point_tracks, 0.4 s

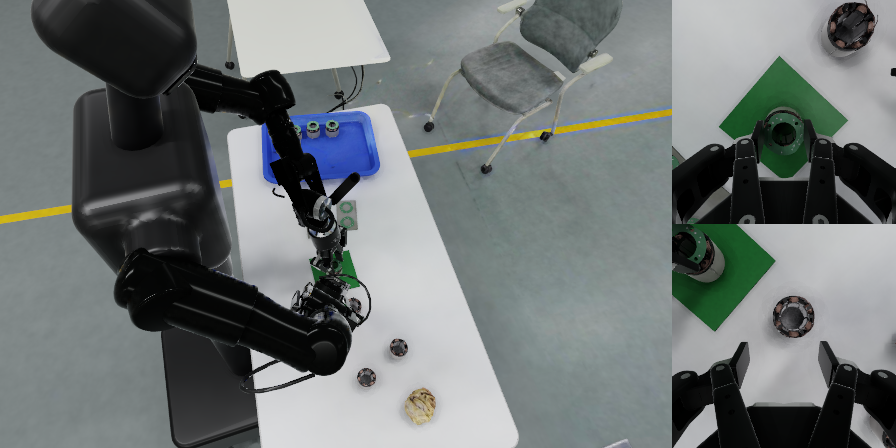R 18 219 1139, 20 25 95, 83 47 -30, 67. L -2 109 1213, 19 62 76, -55 71 -44, 41. Camera 1146, 0 -54 -84
0: (333.6, 305.6, 1.025)
1: (329.0, 300.5, 1.152)
2: (357.3, 318.2, 1.126)
10: (326.2, 237.7, 1.122)
11: (329.1, 272.4, 1.200)
12: (341.4, 255.8, 1.227)

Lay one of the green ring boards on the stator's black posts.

0: (333.5, 305.6, 1.025)
1: (328.7, 300.3, 1.152)
2: (357.4, 318.4, 1.126)
10: (326.7, 238.0, 1.124)
11: (327.2, 275.4, 1.197)
12: (343.5, 253.5, 1.233)
